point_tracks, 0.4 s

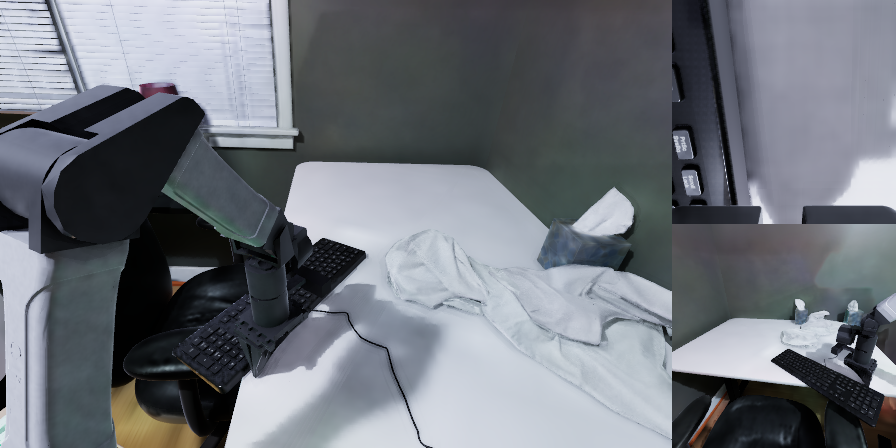R -130 240 553, 0 87 49, 79 30 -53, 0. Camera 507, 3 -86 -51
0: (247.2, 316.2, 0.494)
1: (252.4, 367.1, 0.558)
2: (260.6, 373.5, 0.548)

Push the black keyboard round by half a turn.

0: (242.8, 283.0, 0.458)
1: (247.7, 339.7, 0.524)
2: (255.9, 346.7, 0.513)
